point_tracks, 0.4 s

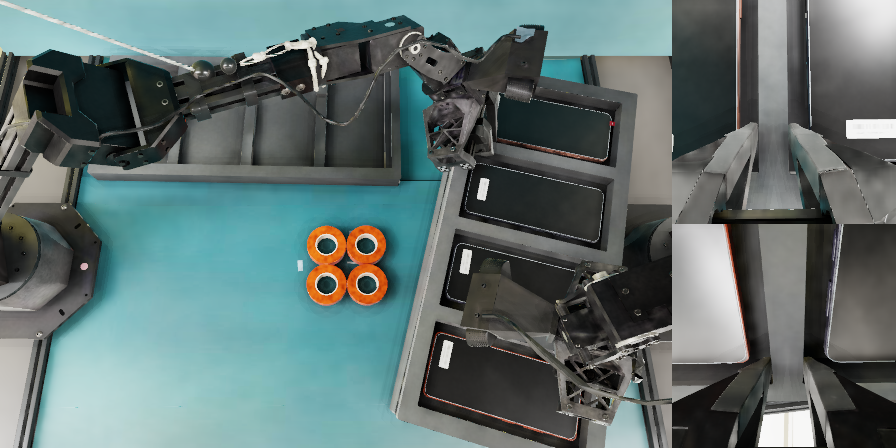R 281 144 522, 33 38 86, 28 -91 30, 16. L 206 -108 609, 66 42 63, -28 91 -31, 16. Camera 694, -1 -29 -96
0: (601.6, 331.8, 0.418)
1: (581.4, 366.7, 0.516)
2: (585.3, 334.8, 0.527)
10: (444.9, 88.4, 0.534)
11: (488.5, 154.6, 0.604)
12: (493.4, 131.2, 0.615)

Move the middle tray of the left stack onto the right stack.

0: (599.2, 333.5, 0.420)
1: (582.3, 360.2, 0.521)
2: (584.3, 342.7, 0.526)
10: (447.9, 80.4, 0.518)
11: (497.4, 142.2, 0.587)
12: (500.1, 128.9, 0.593)
